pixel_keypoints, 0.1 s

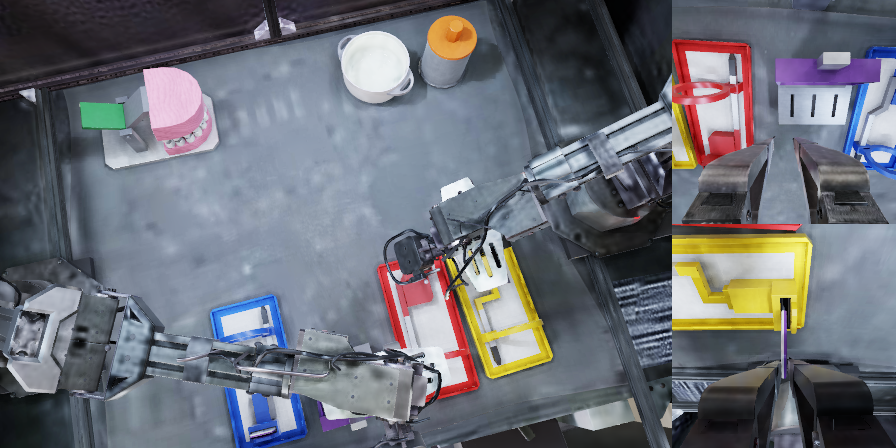R 235 19 804, 47 8 88, -27 -93 23, 3. L 51 191 724, -1 18 98, -96 28 -6, 15. Camera 887, -1 -24 -97

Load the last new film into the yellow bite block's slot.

R635510502658527501654510500 L546723497524717497551705497
